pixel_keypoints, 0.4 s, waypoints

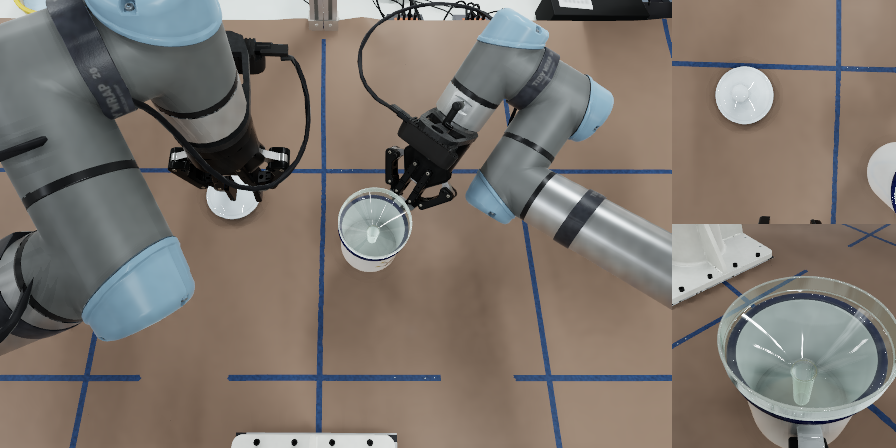R 101 -26 725, -43 72 55, -74 -63 24, 15. L -118 -44 562, -1 35 94, 100 0 1, 28. Camera 785, 1 -35 -94

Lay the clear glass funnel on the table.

R637424416579494441574477439 L503417552522479542484479542
